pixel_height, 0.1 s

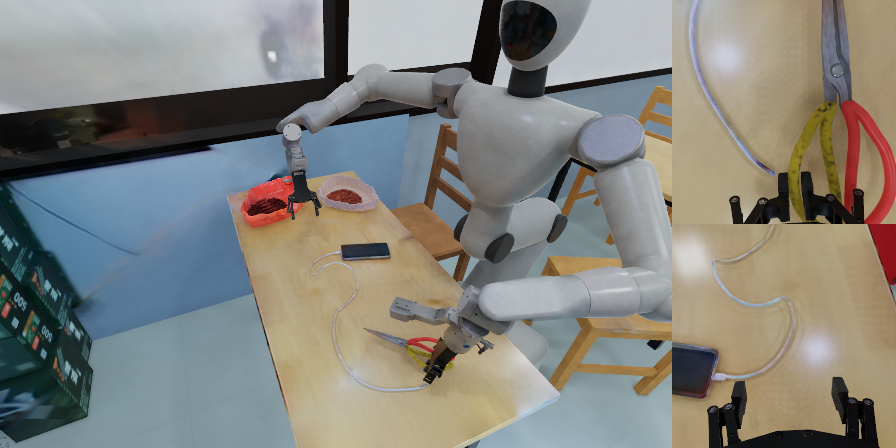R -98 641 938, 19 71 -68, -96 0 -27, 70. L 216 749 472, -21 96 17, 44 -6 89, 10. Camera 799, 0 59 81, 100 0 0

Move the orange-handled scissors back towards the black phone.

R305213158500500500501 L435355048499509500490
